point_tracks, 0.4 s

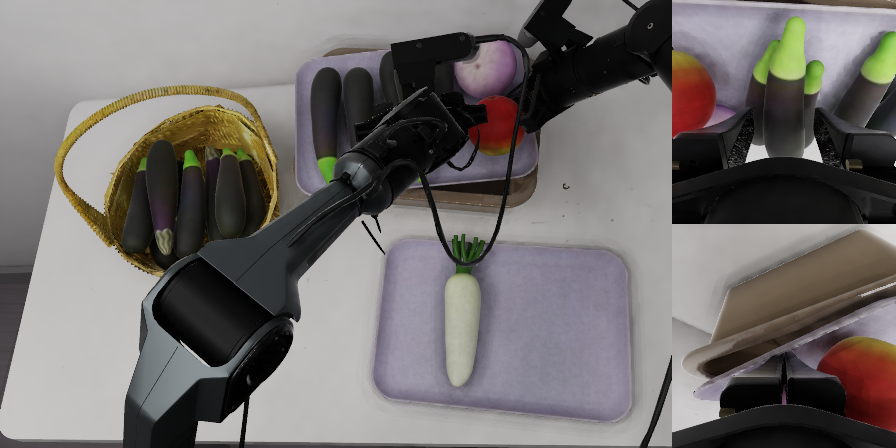R 224 -154 878, -47 14 87, -55 72 -42, 0. L 100 -127 841, 10 -20 97, -98 13 13, 51. Camera 863, -17 -42 -89
0: (587.7, 70.2, 0.774)
1: (516.6, 97.1, 0.882)
2: (509.6, 107.4, 0.874)
10: (420.9, 124.8, 0.724)
11: (389.9, 123.3, 0.846)
12: (448.5, 114.2, 0.837)

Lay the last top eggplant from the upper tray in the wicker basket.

0: (587.8, 70.3, 0.774)
1: (516.7, 97.2, 0.882)
2: (509.7, 107.5, 0.874)
10: (420.9, 125.2, 0.727)
11: (390.0, 122.3, 0.848)
12: (449.3, 113.9, 0.839)
